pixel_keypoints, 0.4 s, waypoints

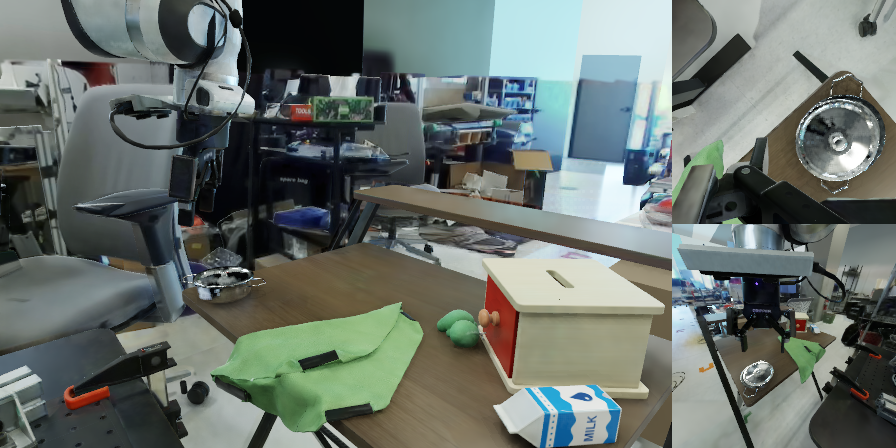R -218 -8 687, -15 95 26, 4 -25 97, 90. Camera 309, 0 -97 -26

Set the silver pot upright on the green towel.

R370395559349516565379491555
